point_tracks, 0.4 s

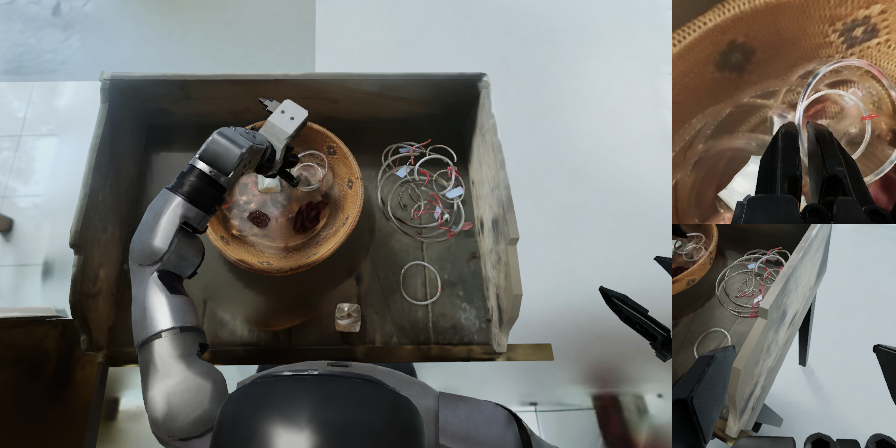R 350 63 439, -38 -53 76, 91 -38 19, 81. L -78 -117 687, 34 -8 94, 76 61 -23, 5. Camera 665, 0 -32 -95
0: (766.5, 361.6, 0.347)
1: (603.8, 296.5, 0.429)
2: (670.0, 261.2, 0.448)
10: (257.6, 153.2, 0.575)
11: (298.2, 163.6, 0.684)
12: (288.1, 155.7, 0.690)

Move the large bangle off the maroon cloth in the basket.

0: (766.5, 361.6, 0.347)
1: (603.8, 296.5, 0.429)
2: (669.9, 261.2, 0.448)
10: (258.8, 154.6, 0.587)
11: (296.3, 163.8, 0.698)
12: (288.4, 157.5, 0.702)
